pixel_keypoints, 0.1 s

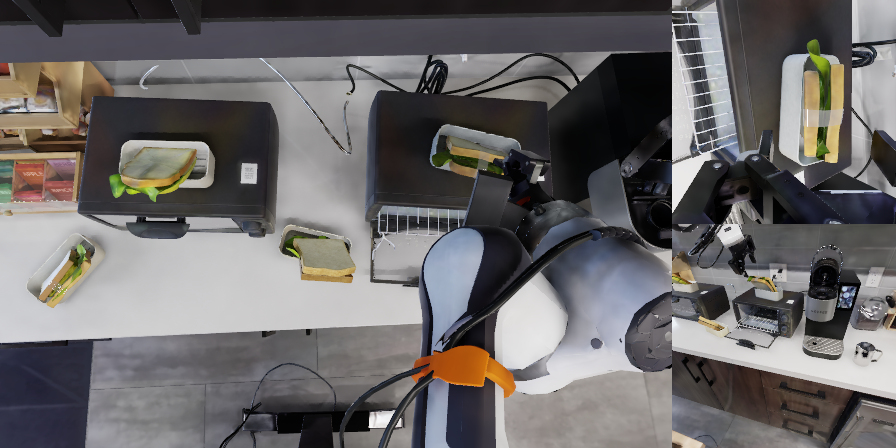R 236 -56 633, -5 -40 91, 16 -91 -39, 75. Camera 963, 3 -21 -98

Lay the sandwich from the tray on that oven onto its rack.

R697463516651468512671384521
